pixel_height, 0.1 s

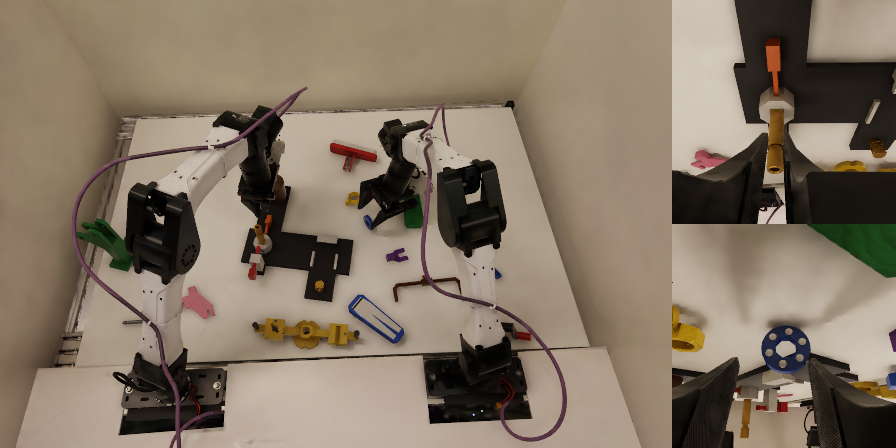R 76 905 559, -23 97 -13, 50 0 -87, 56. L -178 840 528, 2 100 7, 99 -1 -15, 12. Camera 945, -1 86 51, 100 1 0

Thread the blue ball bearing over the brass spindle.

R371220024494501496499 L262211105500500500499
